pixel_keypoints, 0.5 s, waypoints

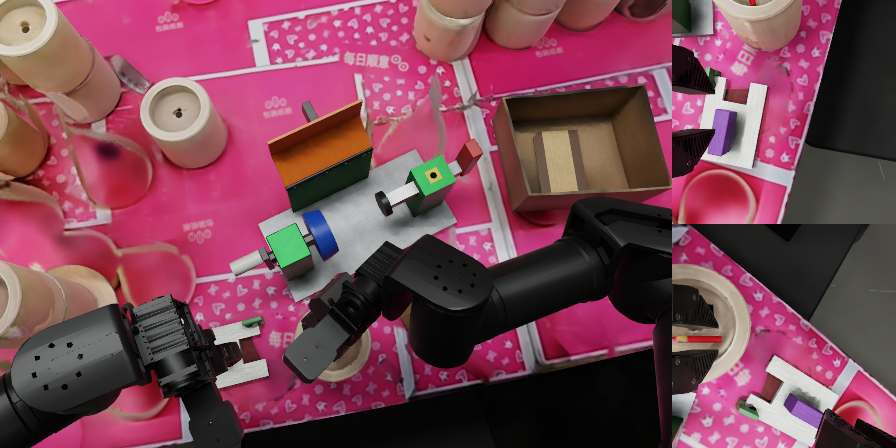R -23 180 858, -25 47 85, -72 -67 16, 21. L -179 205 810, 1 25 97, -91 40 -10, 33. Camera 1021, 0 -25 -97

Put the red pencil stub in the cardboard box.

R504637529494685526478660525 L358707500361721499397695500
